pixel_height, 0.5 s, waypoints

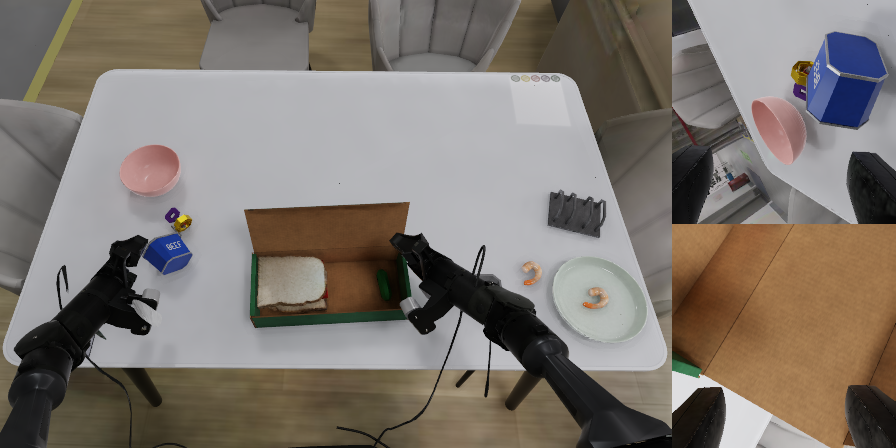R 130 737 357, -54 48 70, -49 -85 20, 59. L -345 738 341, 14 52 84, -43 80 -42, 67. Camera 896, 1 87 49, 100 -1 0

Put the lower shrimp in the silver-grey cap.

R481253137474574486507 L133262158500500500501
